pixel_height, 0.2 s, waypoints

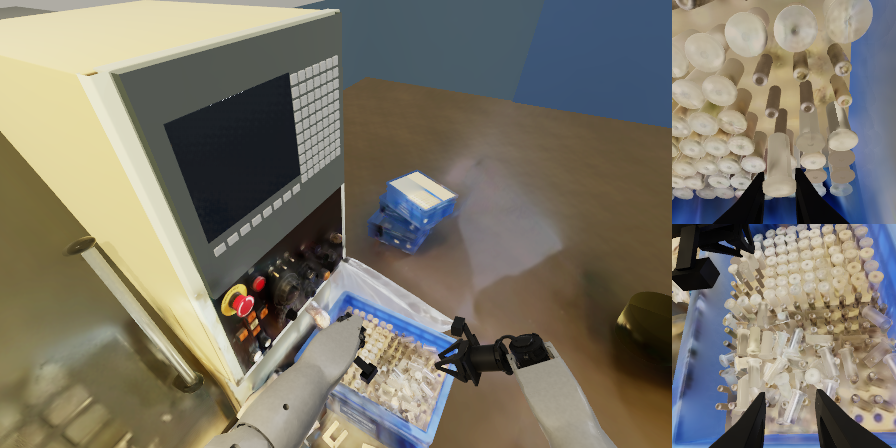R 243 808 409, -72 64 27, 53 26 81, 30. L -17 896 466, -14 97 19, -66 5 -75, 19. Base. Camera 1049, -2 65 76, 100 3 0

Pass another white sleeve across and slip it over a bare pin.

R441361241500500500501 L338359147500500500494
